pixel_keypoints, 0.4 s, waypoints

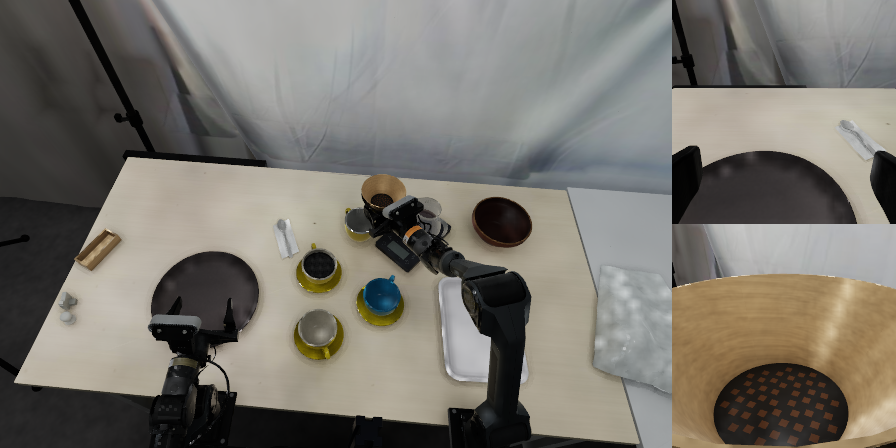R 119 -52 1090, -54 -56 63, 84 -44 32, 75. L -283 173 876, -2 -74 67, 100 4 7, 100. Camera 1023, 2 -56 -83

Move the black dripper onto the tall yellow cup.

R555516526513492518537469518
